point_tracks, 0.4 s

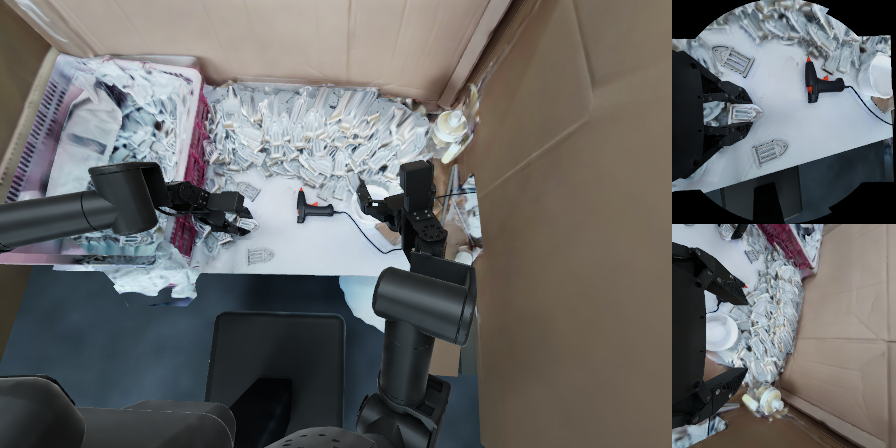R 117 -107 640, -16 -62 77, 98 -20 4, 108. L -259 0 816, 37 28 89, -11 96 -25, 37. Camera 802, 0 -26 -97
0: (406.6, 206.8, 0.547)
1: (360.2, 182.0, 0.637)
2: (415.3, 170.8, 0.642)
10: (215.0, 210.8, 0.710)
11: (244.3, 233.6, 0.809)
12: (248.0, 214.6, 0.824)

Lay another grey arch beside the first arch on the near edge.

10: (214.3, 210.1, 0.698)
11: (245.2, 227.1, 0.802)
12: (246.6, 220.3, 0.807)
